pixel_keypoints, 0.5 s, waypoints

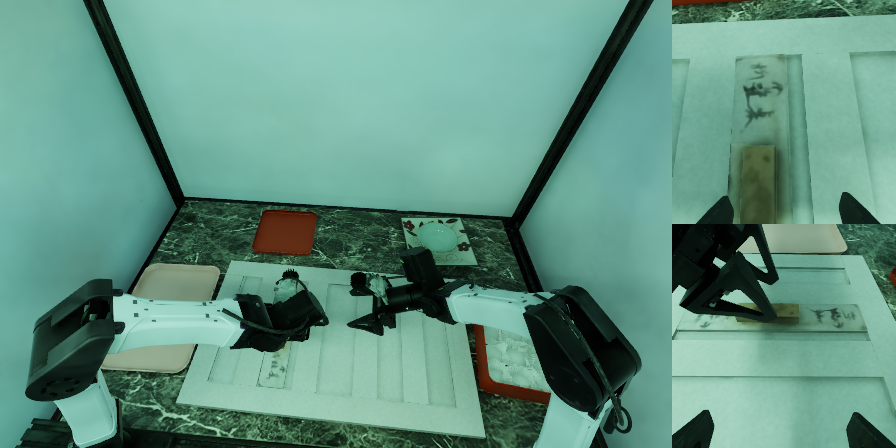R 42 195 792, -88 27 39, 9 -71 70, 80. L -109 217 807, 4 7 100, 99 10 -5, 65. Camera 817, 1 -70 -72

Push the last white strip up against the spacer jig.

R549624546502663548505612539 L433661532462647526431641528
